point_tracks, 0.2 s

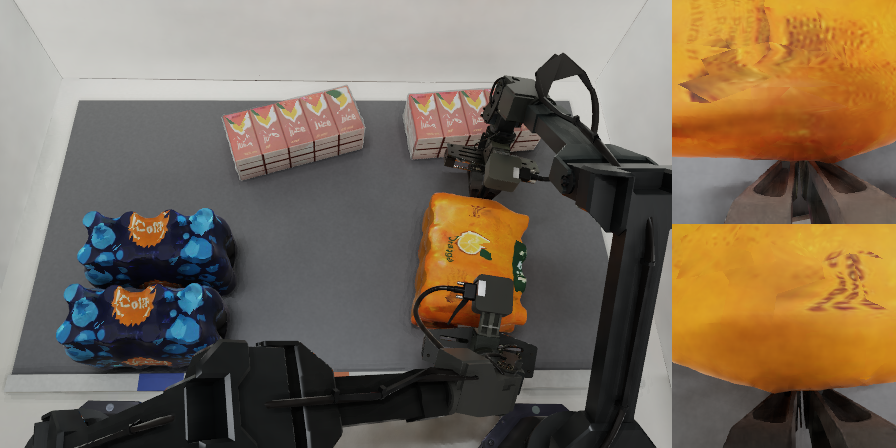R 243 -34 901, -15 81 57, -98 -20 3, 0. L 203 170 789, 10 -8 99, 98 16 -8, 0. Camera 852, 1 -42 -91
0: (497.2, 143.0, 0.833)
1: (480.4, 205.8, 0.901)
2: (469.1, 203.5, 0.902)
10: (483.3, 362.6, 0.670)
11: (475.2, 336.3, 0.788)
12: (462.0, 333.9, 0.790)

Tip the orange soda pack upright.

0: (493.0, 147.8, 0.824)
1: (477.2, 212.2, 0.888)
2: (465.8, 210.1, 0.889)
10: (477.5, 339.4, 0.688)
11: (467.2, 315.9, 0.807)
12: (454.4, 314.3, 0.808)
